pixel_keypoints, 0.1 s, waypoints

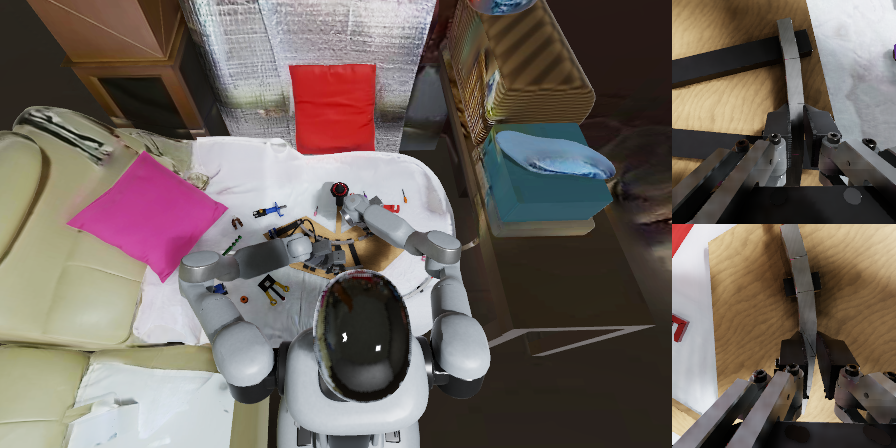R 148 44 1493, 25 35 90, 53 73 -43, 12. L 34 184 1420, 57 36 73, 6 88 -48, 13. Camera 1396, -1 -47 -88

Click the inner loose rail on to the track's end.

R528502499531514497534519501 L491555500508571502508564498
